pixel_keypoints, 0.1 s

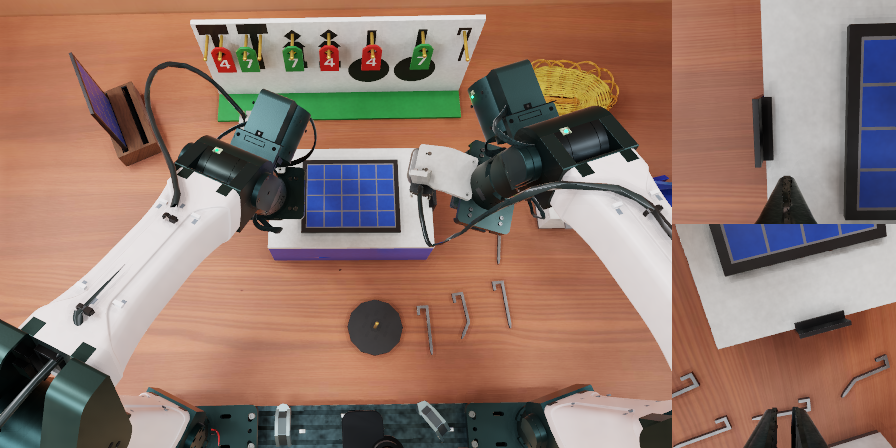R 168 -30 667, -15 15 98, 24 -95 19, 11. L -90 -38 713, 2 2 100, 100 2 -2, 0. Camera 795, -1 -32 -95

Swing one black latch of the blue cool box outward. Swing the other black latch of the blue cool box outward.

R628395527605460520605440519 L425439492446448493432448493
